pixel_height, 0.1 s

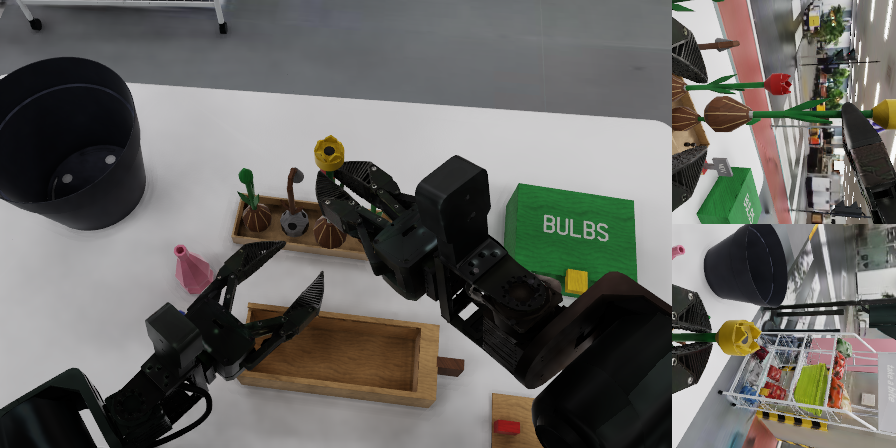R -6 542 315, -60 32 73, 77 0 64, 8. L -41 676 276, 64 14 75, 76 0 -65, 59. Camera 831, 0 90 43, 100 0 0

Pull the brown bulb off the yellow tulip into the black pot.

R330176290500500500496 L307254154500500500501
